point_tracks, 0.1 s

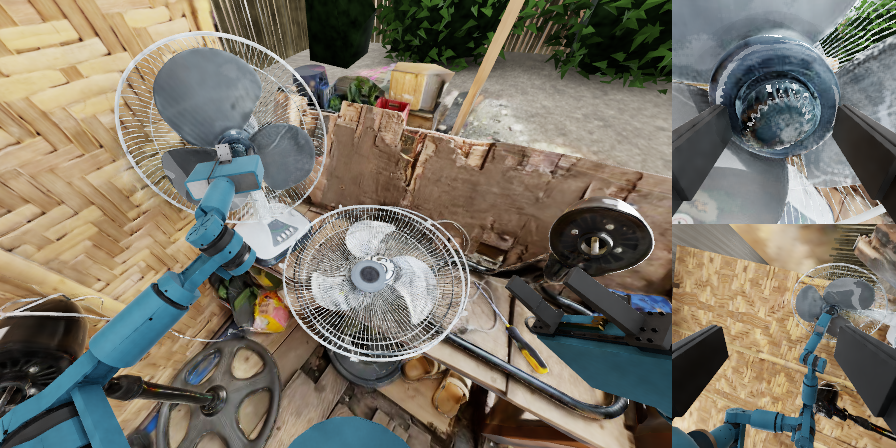R 254 75 278, -70 -69 18, -7 32 94, 71. L -255 -174 587, -16 -62 77, 98 -18 6, 67. Camera 727, -7 -65 -76
0: (638.1, 365.7, 0.256)
1: (586.7, 283.0, 0.235)
2: (514.8, 288.0, 0.321)
10: (227.3, 178.2, 0.495)
11: (253.8, 153.6, 0.590)
12: (219.5, 159.0, 0.584)

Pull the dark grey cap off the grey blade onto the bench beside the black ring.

0: (638.1, 365.7, 0.256)
1: (586.9, 282.9, 0.234)
2: (514.5, 288.1, 0.321)
10: (227.7, 177.4, 0.497)
11: (253.0, 153.2, 0.592)
12: (220.8, 158.2, 0.586)
